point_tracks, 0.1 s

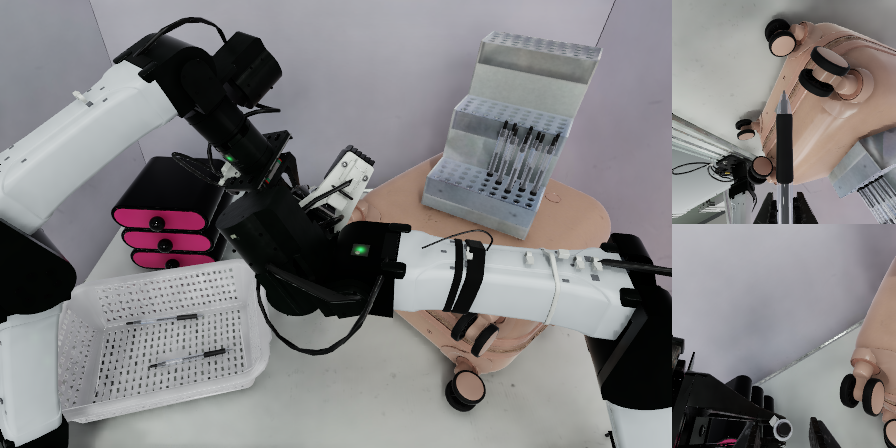R -33 -36 548, 4 -56 83, 81 50 30, 27. L -64 -38 595, 51 57 64, 39 -82 42, 8. Camera 685, 2 -76 -65
0: (302.7, 251.3, 0.448)
1: (298.3, 188.8, 0.541)
2: (326.3, 206.5, 0.555)
10: (240.1, 142.7, 0.518)
11: (297.6, 191.5, 0.600)
12: (289.5, 206.4, 0.589)

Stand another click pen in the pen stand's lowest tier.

0: (302.7, 251.0, 0.448)
1: (297.9, 188.3, 0.540)
2: (326.3, 206.7, 0.554)
10: (240.1, 142.7, 0.518)
11: (296.5, 193.6, 0.599)
12: (290.7, 204.2, 0.590)
